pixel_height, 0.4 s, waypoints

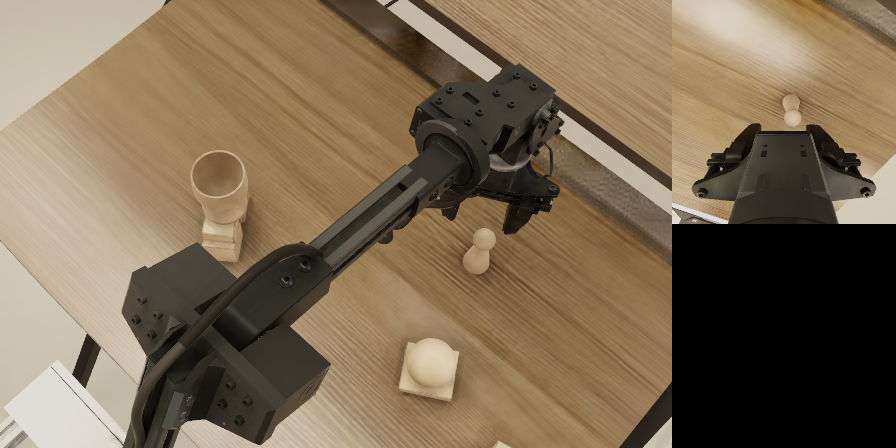R 121 647 323, -1 100 -1, 97 0 -26, 39. Camera 748, 0 90 43, 100 0 0

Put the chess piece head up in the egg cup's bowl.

R490225081501503500501
